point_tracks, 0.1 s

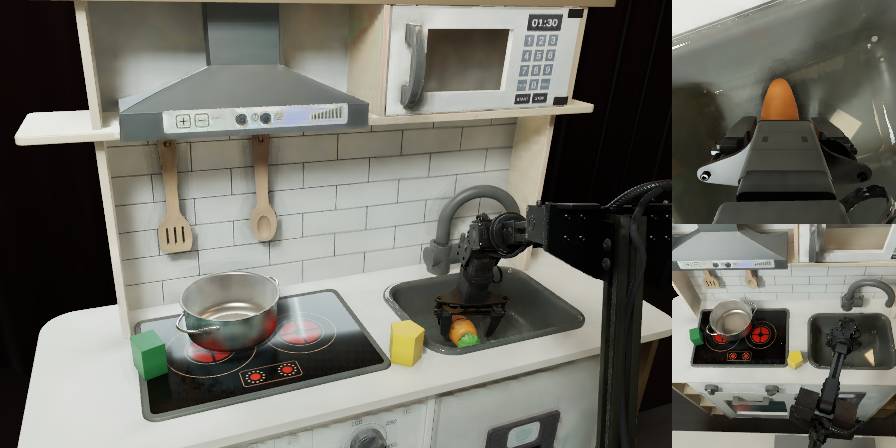R 183 143 793, -3 80 60, 100 1 5, 49. Camera 407, 2 -92 -39
0: (481.8, 260.5, 0.722)
1: (441.7, 325.6, 0.792)
2: (489.9, 325.5, 0.795)

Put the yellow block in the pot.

0: (482.1, 230.9, 0.699)
1: (440.0, 299.2, 0.771)
2: (490.3, 299.1, 0.774)
